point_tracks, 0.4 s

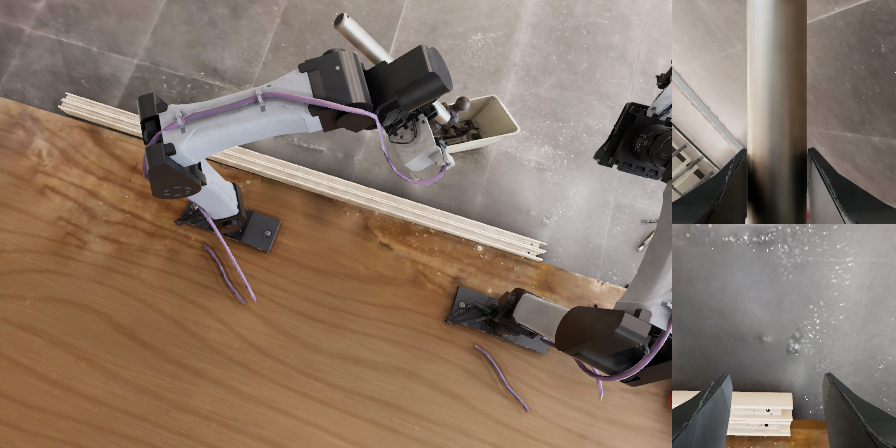R 480 -119 732, 16 -33 93, 96 28 -6, 42. L 111 -238 703, 46 -30 83, -71 44 55, 26. Camera 920, 0 -21 -98
0: (649.9, 170.2, 0.620)
1: (595.1, 150.8, 0.734)
2: (630.9, 160.5, 0.730)
10: (374.9, 82.8, 0.603)
11: (391.9, 89.8, 0.715)
12: (414.1, 72.3, 0.690)

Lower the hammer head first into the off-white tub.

0: (649.8, 170.2, 0.620)
1: (595.1, 150.8, 0.734)
2: (630.8, 160.5, 0.730)
10: (401.0, 81.4, 0.568)
11: (425.5, 67.8, 0.662)
12: (436.2, 60.5, 0.649)
